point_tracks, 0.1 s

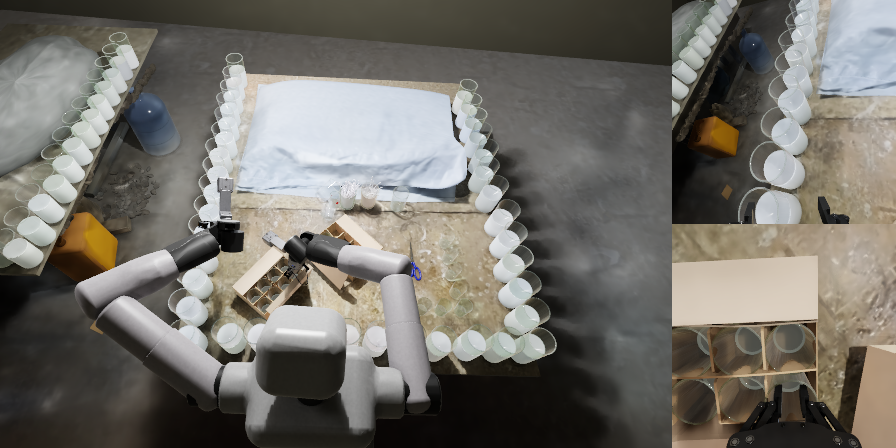R -155 183 1353, -14 42 90, 68 -62 39, 18. L -396 -2 1204, -43 -11 89, 90 2 44, 70. Camera 1320, 2 -52 -85
0: (295.3, 262.7, 1.245)
1: (290.4, 276.7, 1.345)
2: (297.8, 269.9, 1.360)
10: (221.6, 227.8, 1.096)
11: (229.9, 223.6, 1.223)
12: (201.5, 222.9, 1.184)

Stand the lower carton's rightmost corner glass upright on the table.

0: (295.1, 259.8, 1.232)
1: (288.4, 275.9, 1.328)
2: (299.3, 265.9, 1.350)
10: (221.5, 227.8, 1.096)
11: (229.9, 223.6, 1.223)
12: (201.4, 223.0, 1.184)
